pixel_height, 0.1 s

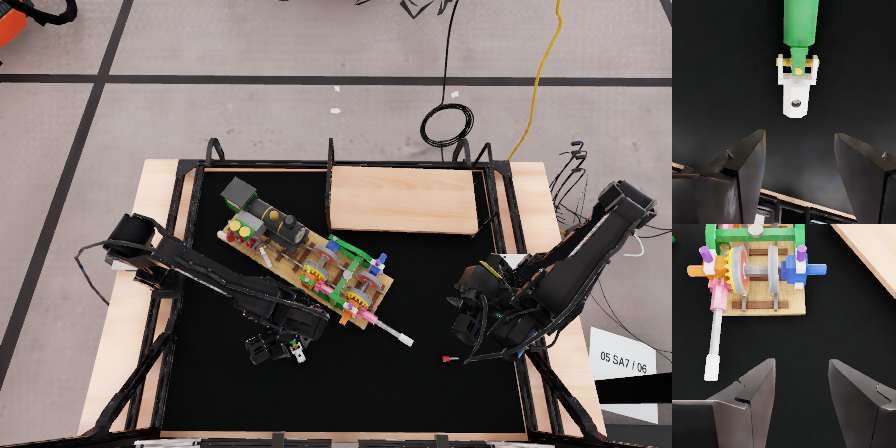R 239 826 216, -53 77 35, 54 -2 84, 28. L -102 968 124, 16 94 -29, 88 0 47, 36. Camera 1043, -1 91 41, 100 1 0

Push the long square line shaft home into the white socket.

R455293216500500500499 L296349085515499508501
